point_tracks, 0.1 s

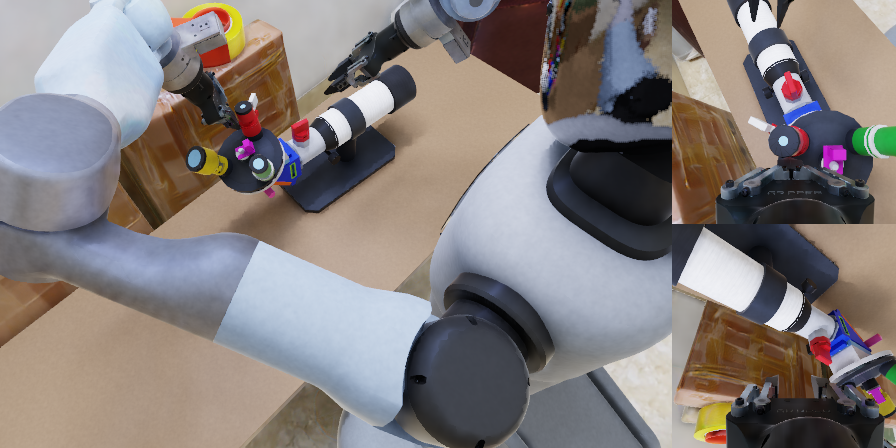R -8 -252 967, -70 31 64, -18 80 -58, 37. L -174 -172 949, 28 27 92, 30 88 -36, 0. Camera 1415, 0 -51 -86
0: (381.6, 49.2, 0.890)
1: (334.3, 74.0, 0.984)
2: (328.6, 94.6, 0.951)
10: (202.8, 92.7, 0.838)
11: (238.8, 131.2, 0.945)
12: (236.1, 121.9, 0.952)

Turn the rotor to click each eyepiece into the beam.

0: (381.6, 49.3, 0.890)
1: (334.4, 74.1, 0.984)
2: (328.6, 94.6, 0.951)
10: (210.9, 88.2, 0.835)
11: (246.5, 127.0, 0.941)
12: (243.8, 117.6, 0.948)
